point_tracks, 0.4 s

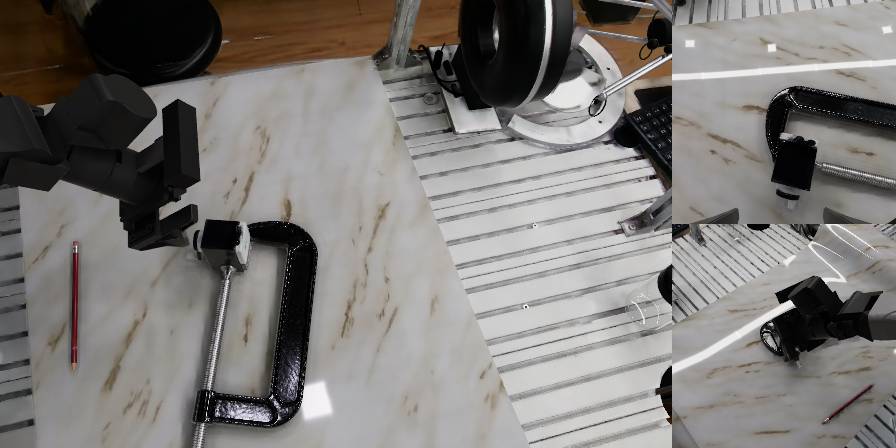R -203 -10 770, 58 26 78, 15 90 -41, 73. Camera 819, 7 -45 -89
0: (95.6, 187.8, 0.677)
1: (176.9, 184.5, 0.789)
2: (179.9, 249.1, 0.751)

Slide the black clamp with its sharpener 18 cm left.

0: (109.0, 180.3, 0.685)
1: (190.2, 190.6, 0.795)
2: (179.9, 255.2, 0.753)
